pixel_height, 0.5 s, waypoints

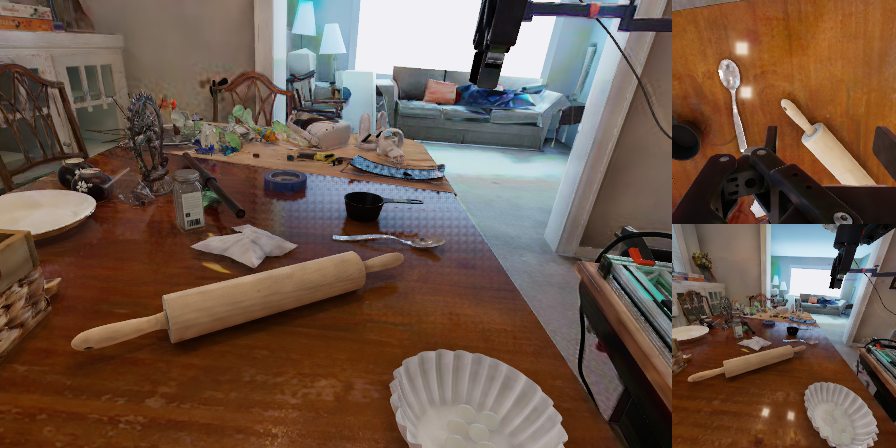R 184 31 520, -3 100 1, -19 0 -98, 73. Camera 339, 3 42 91, 100 -7 0

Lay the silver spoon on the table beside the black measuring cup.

R403169154499490497469
